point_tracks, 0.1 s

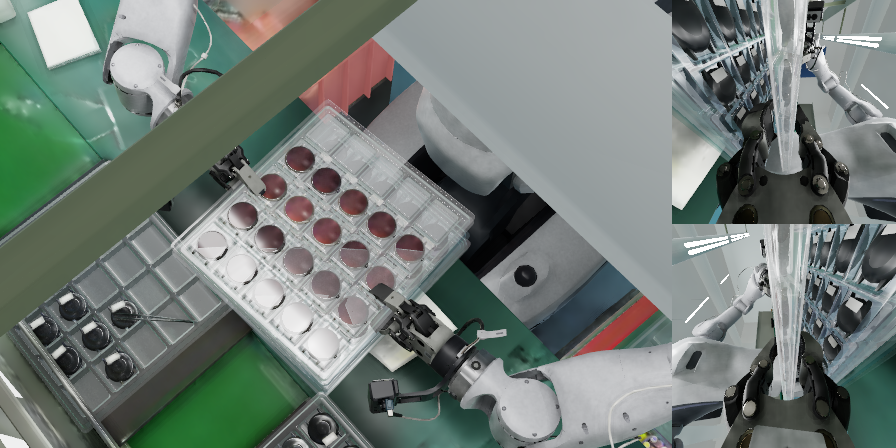R -114 -46 1090, 72 68 -10, -16 30 94, 24. L 62 103 1041, -73 -59 36, -5 -48 -88, 25. Camera 1150, 0 -34 -94
0: (200.2, 137.1, 1.101)
1: (259.1, 187.3, 1.069)
2: (257.3, 197.4, 1.110)
10: (447.4, 353.4, 0.998)
11: (380.4, 291.2, 1.021)
12: (380.3, 303.8, 1.061)

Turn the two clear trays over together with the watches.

0: (200.3, 142.0, 1.115)
1: (258.1, 194.3, 1.094)
2: (257.6, 198.5, 1.113)
10: (443.7, 355.7, 1.007)
11: (377.0, 297.8, 1.041)
12: (377.3, 302.9, 1.059)
